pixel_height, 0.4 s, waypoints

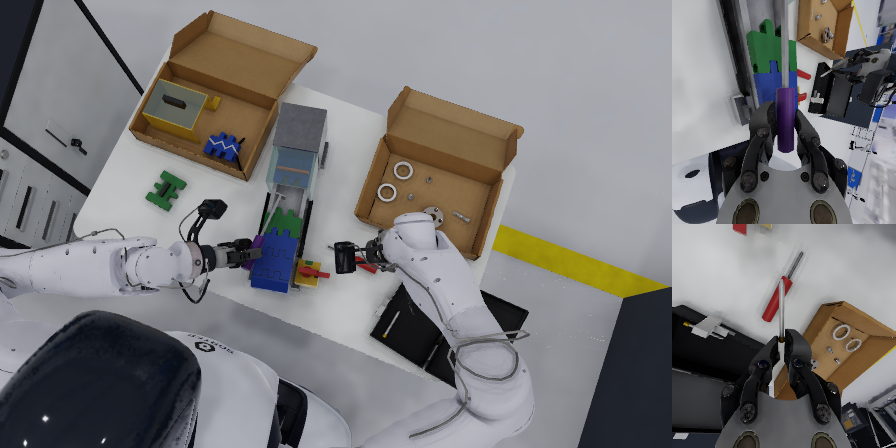R 102 1207 249, -23 96 13, -7 -15 99, 8. L -171 1168 243, 73 63 26, 68 -70 -21, 24. Camera 1321, 1 97 25, 100 -1 0

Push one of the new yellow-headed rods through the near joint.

R337243109503530502492 L254252152500500500483
